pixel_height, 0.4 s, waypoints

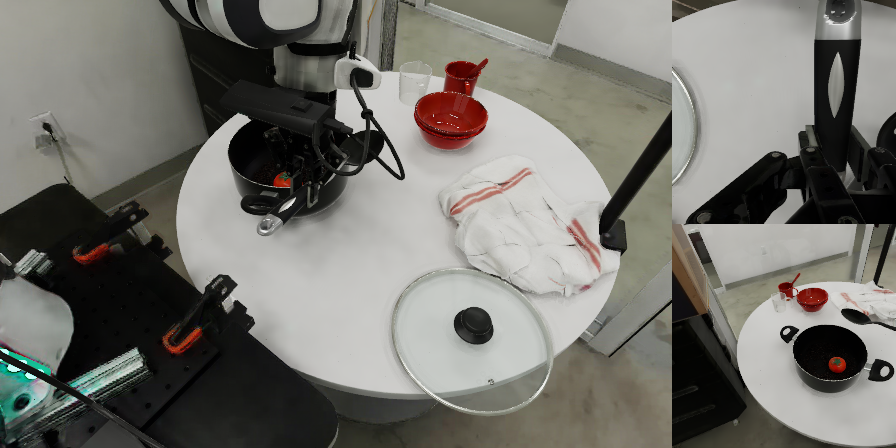R -56 442 445, -9 98 -19, -85 2 52, 24. Camera 628, -1 76 65, 100 2 0

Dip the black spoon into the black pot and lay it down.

R334245071519512489476
